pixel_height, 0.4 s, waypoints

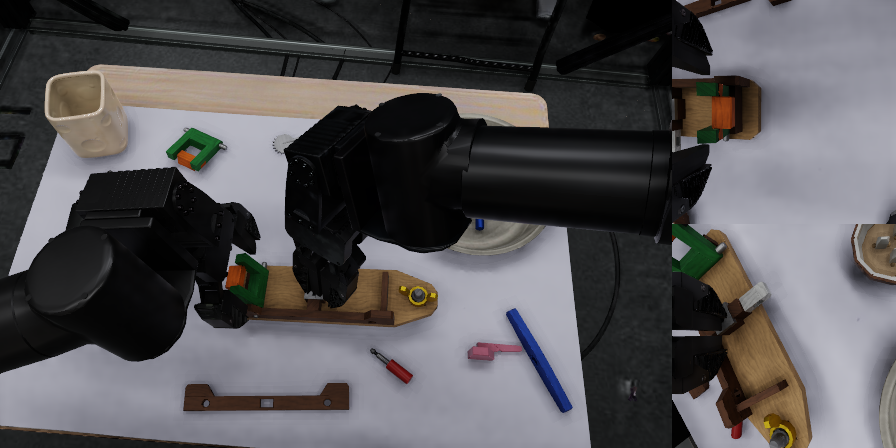R -16 672 208, -5 96 -27, 82 -11 -57, 5. L -112 669 221, 26 96 1, 8 -3 100, 69. Camera 759, 0 91 41, 100 0 0

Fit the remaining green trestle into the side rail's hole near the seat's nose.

R325292081499501499501 L239270115501506501501
